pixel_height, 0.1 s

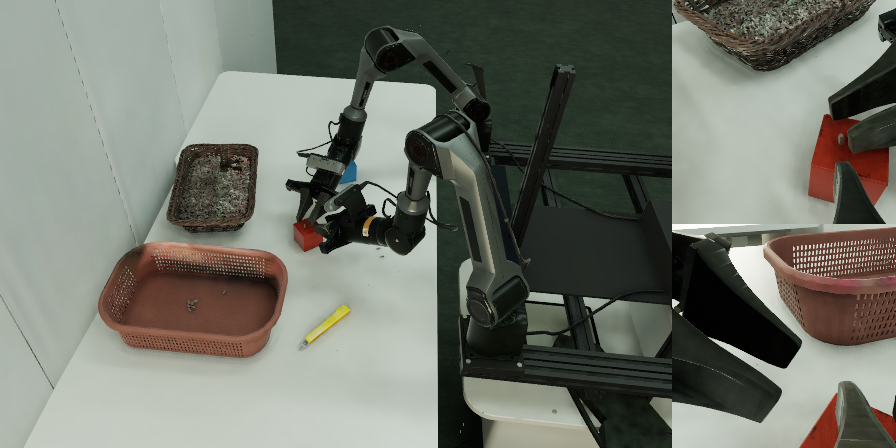R -59 893 970, -40 23 -89, -91 0 41, 22. L -16 879 931, -69 44 58, 64 1 77, 30. Camera 968, 1 69 73, 100 -1 0

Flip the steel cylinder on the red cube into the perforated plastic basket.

R311203096510500494501 L318223085503496503501
